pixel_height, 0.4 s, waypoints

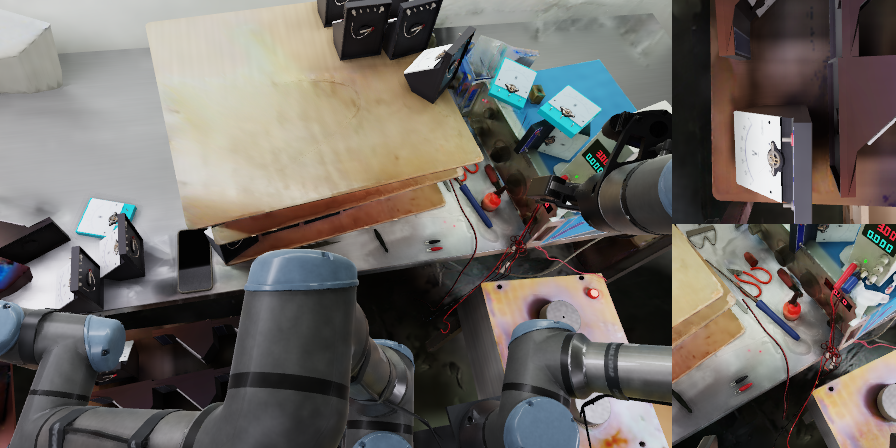R 385 544 320, 17 88 44, 94 -2 -33, 88. L -417 963 168, -1 100 4, 19 4 -98, 86. Camera 1027, 8 89 45, 100 -9 0

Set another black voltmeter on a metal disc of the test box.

R570206484 L070351143500500500502
